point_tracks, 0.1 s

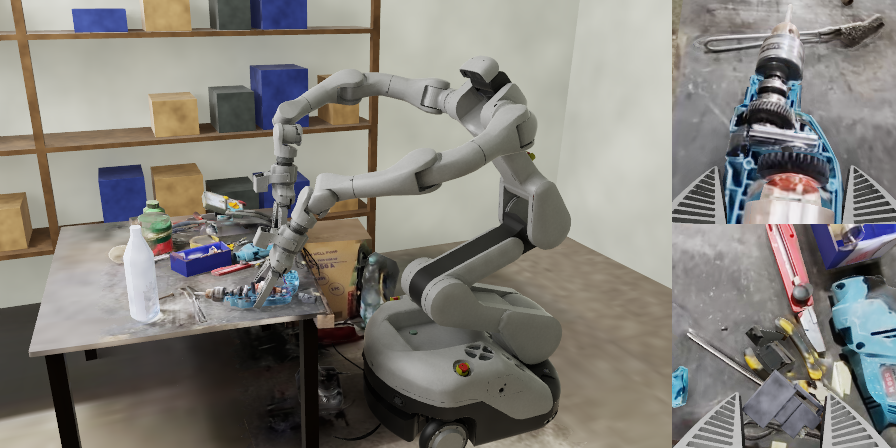R -192 33 2052, -11 95 31, -34 -33 88, 66. L -235 210 1824, -51 82 27, -19 -42 89, 100. Camera 848, 0 -94 -34
0: (281.3, 199.4, 2.015)
1: (281.8, 238.3, 2.013)
2: (275.2, 229.5, 2.090)
10: (276.3, 262.5, 1.791)
11: (255.1, 284.6, 1.877)
12: (258.3, 305.7, 1.771)

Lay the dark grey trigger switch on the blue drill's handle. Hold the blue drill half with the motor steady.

0: (283.5, 203.1, 1.992)
1: (284.0, 242.2, 1.992)
2: (277.3, 233.7, 2.064)
10: (276.2, 262.5, 1.791)
11: (255.2, 285.0, 1.875)
12: (258.2, 305.3, 1.772)
